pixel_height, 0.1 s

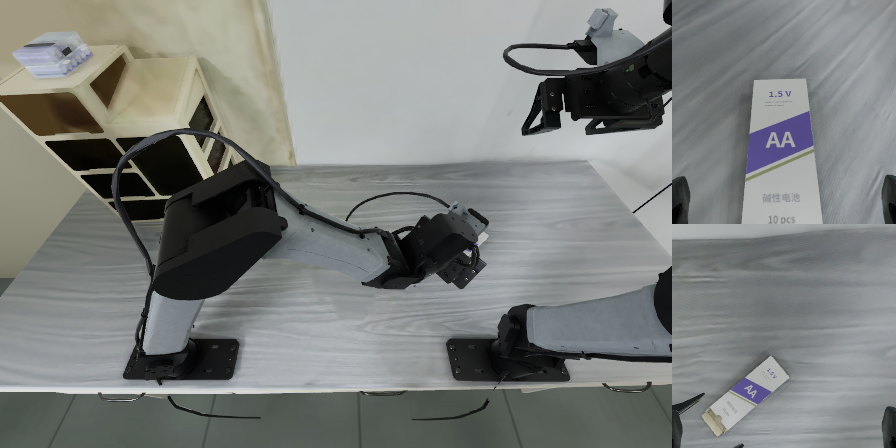R 345 249 373, -1 87 49, 100 2 -1, 98. L 237 481 304, 68 51 52, 61 1 -79, 95. Camera 553, -2 80 60, 100 3 0

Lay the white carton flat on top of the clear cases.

R561127304 L455247045500499501501
